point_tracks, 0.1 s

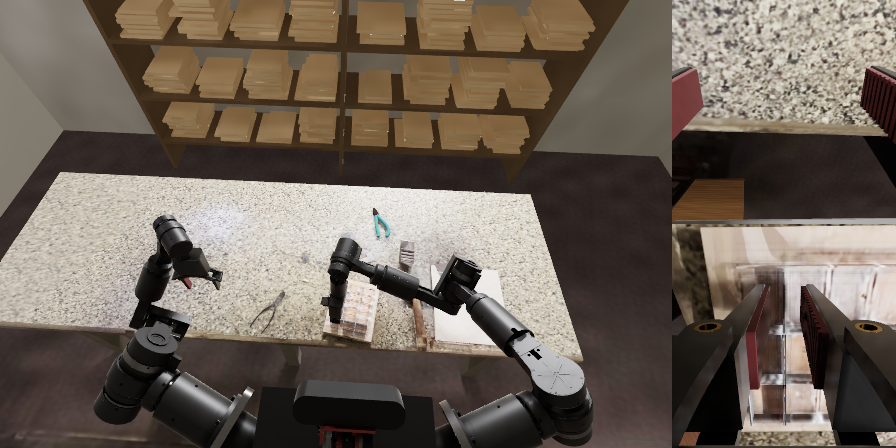R 6 328 1231, 0 56 83, 22 -81 55, 18. L -441 212 1179, -2 58 81, 100 3 1, 86. Camera 1249, 0 -56 -83
0: (337.9, 304.8, 1.132)
1: (336.4, 322.7, 1.221)
2: (338.8, 312.3, 1.242)
10: (194.1, 270.1, 1.082)
11: (220.6, 287.6, 1.179)
12: (189.2, 286.6, 1.179)

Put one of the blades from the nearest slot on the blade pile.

0: (337.9, 305.0, 1.135)
1: (336.4, 323.1, 1.223)
2: (338.8, 312.5, 1.245)
